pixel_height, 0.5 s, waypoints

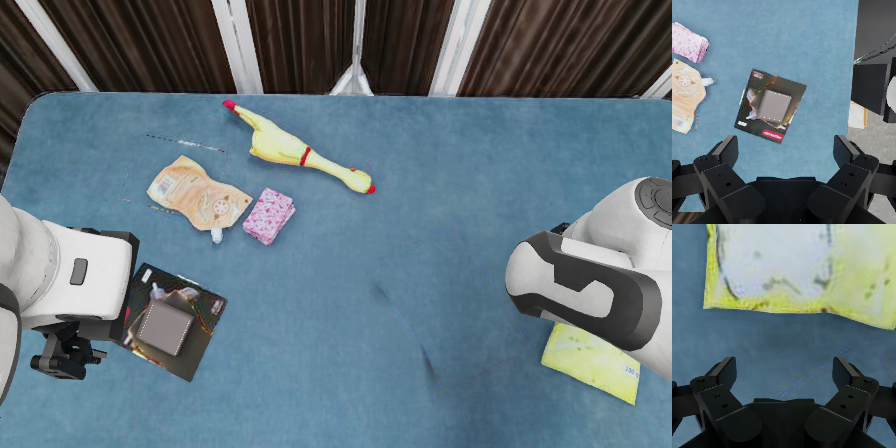R 358 804 212, 1 100 0, -20 0 -98, 85. L -257 555 108, -1 100 1, -4 1 -100, 85. Camera 874, 1 93 36, 100 -1 0

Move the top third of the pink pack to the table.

R531277077499488501500 L112308301500500493500
